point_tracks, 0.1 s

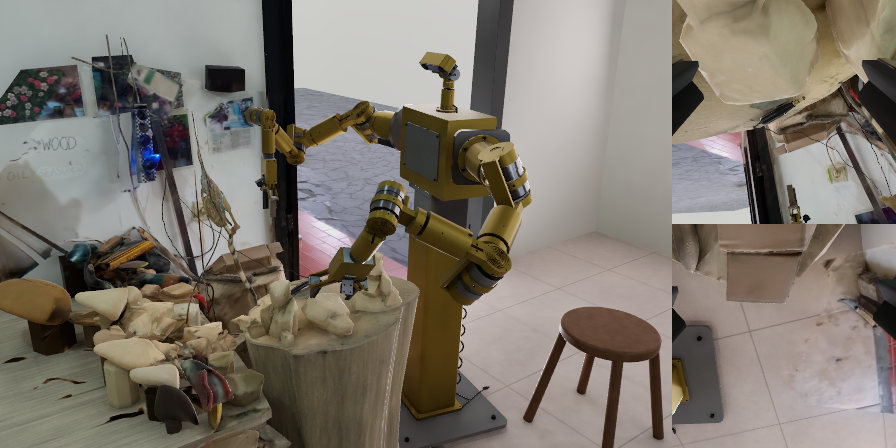R -260 -38 2306, -2 95 33, -36 -31 88, 91. L -17 183 1515, -30 49 82, -95 -10 -29, 80. Camera 841, 0 -94 -34
0: (269.0, 184.4, 2.267)
1: (273.2, 218.4, 2.257)
2: (265.8, 210.0, 2.355)
10: (344.0, 275.6, 1.417)
11: (310.7, 294.2, 1.501)
12: (348.0, 296.7, 1.529)

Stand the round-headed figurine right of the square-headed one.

0: (268.9, 184.4, 2.267)
1: (273.1, 218.5, 2.257)
2: (265.8, 210.0, 2.355)
10: (324.9, 251.8, 1.431)
11: (294.7, 273.6, 1.516)
12: (333.8, 284.0, 1.526)
